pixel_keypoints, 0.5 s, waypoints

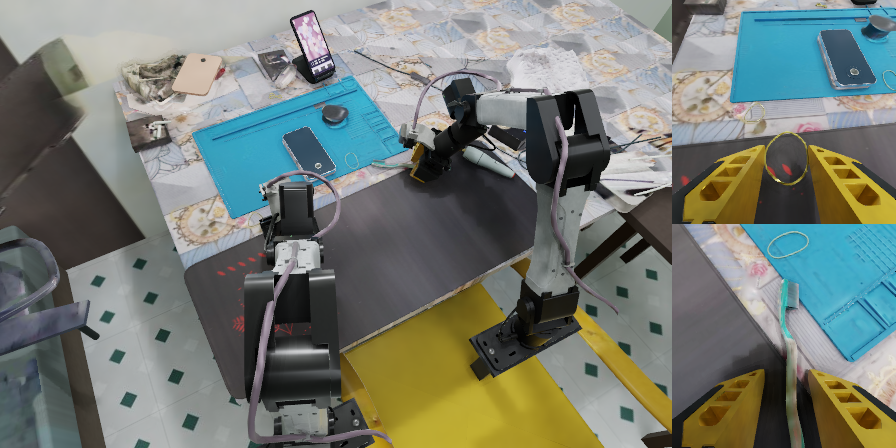R 190 -139 1040, -55 38 74, 14 -83 53, 42. L -107 -7 897, -26 -22 94, 92 -34 18, 41. Camera 826, 1 -52 -85

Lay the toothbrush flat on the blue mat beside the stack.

R615373504578425506579399502 L462464537469446533445454538
